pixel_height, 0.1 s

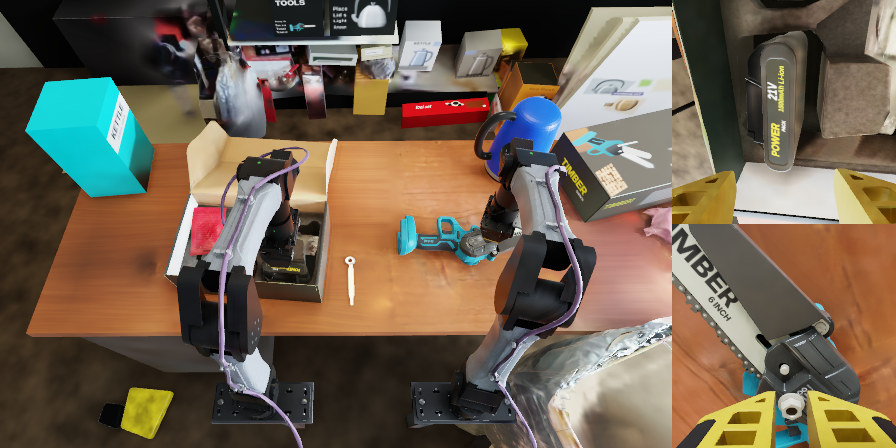R 340 800 428, 8 100 -1, -44 3 -90, 11. L -129 767 368, -1 99 -11, 9 11 99, 46. Camera 923, -2 87 49, 100 2 0

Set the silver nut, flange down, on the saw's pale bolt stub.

R491234105497500501497 L282252168501500500501
